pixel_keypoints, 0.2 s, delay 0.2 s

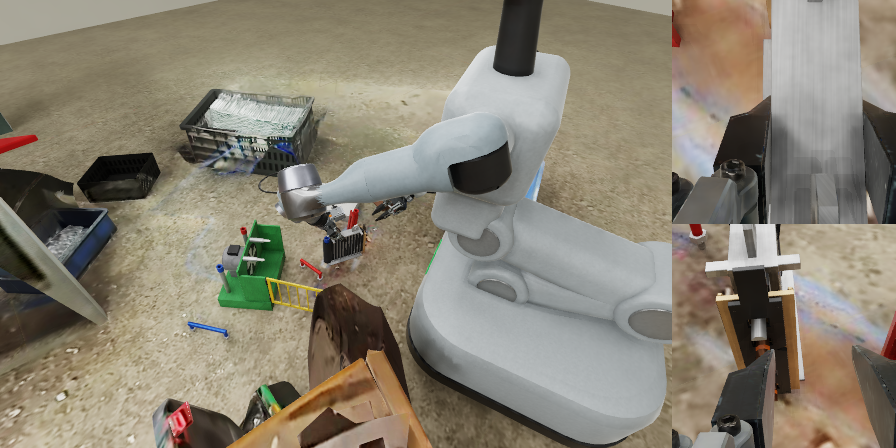R 153 -29 1362, -80 58 17, -34 -67 66, 33. L 27 50 1331, 53 42 73, 37 66 -65, 29. Camera 1090, 0 -70 -71

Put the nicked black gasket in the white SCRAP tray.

R566463492542496494537486488 L489500500508523507506518493
